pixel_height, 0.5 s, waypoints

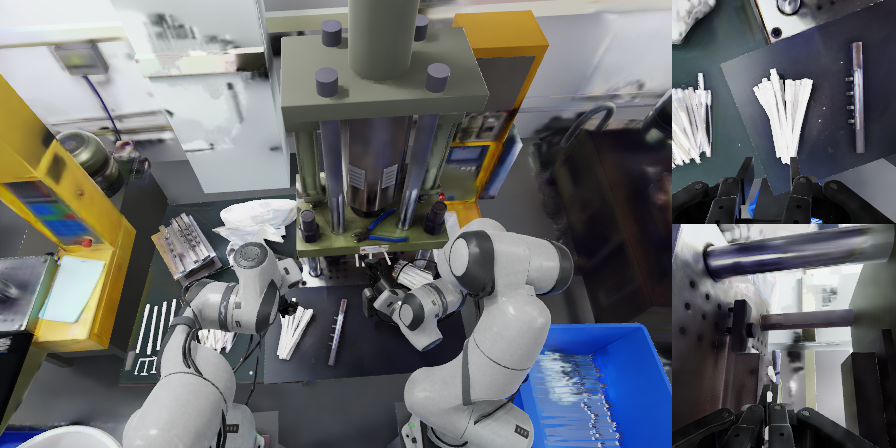R 65 1180 609, -50 17 85, -3 -98 18, 3. L -184 1061 389, 1 100 3, 96 0 -29, 36. Camera 1327, -2 85 53, 100 2 0

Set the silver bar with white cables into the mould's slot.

R363259139500498502497 L277311265500500500501
